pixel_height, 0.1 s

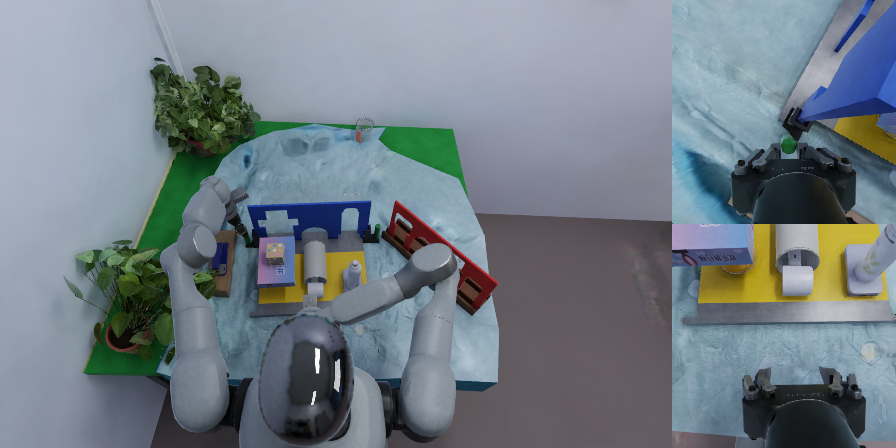R -65 1296 428, -2 96 27, 100 0 6, 70. L -342 1318 816, 14 99 9, 55 0 -84, 21. Camera 1397, 1 84 55, 100 -1 0

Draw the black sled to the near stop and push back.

R313331101500500500501 L245235078500500500496
